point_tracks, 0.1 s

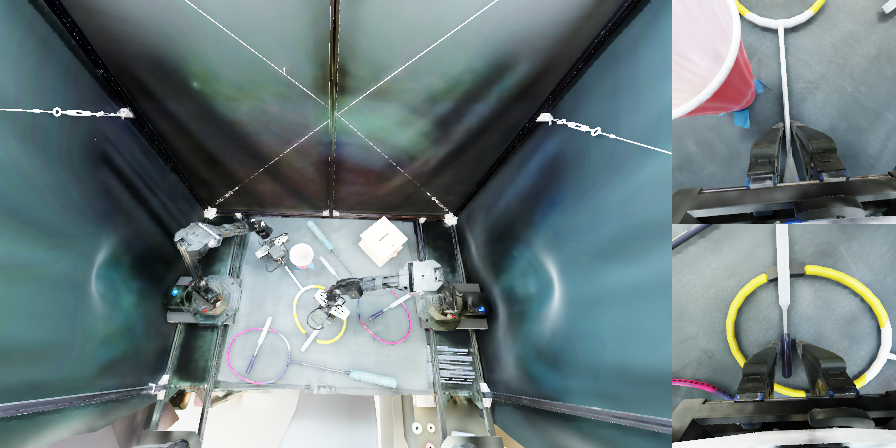R -37 383 1179, -26 70 67, -79 -55 27, 23. L -248 168 1283, 33 76 56, -79 55 -28, 7. Camera 1242, 2 -45 -89
0: (334.3, 300.7, 1.099)
1: (331.2, 318.8, 1.173)
2: (323.1, 312.2, 1.185)
10: (269.5, 241.8, 1.216)
11: (279.1, 262.7, 1.279)
12: (284.1, 259.2, 1.286)

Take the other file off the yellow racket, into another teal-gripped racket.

0: (334.8, 301.2, 1.098)
1: (329.2, 317.4, 1.176)
2: (325.5, 314.4, 1.181)
10: (269.5, 241.8, 1.216)
11: (279.8, 262.2, 1.280)
12: (283.5, 259.7, 1.286)
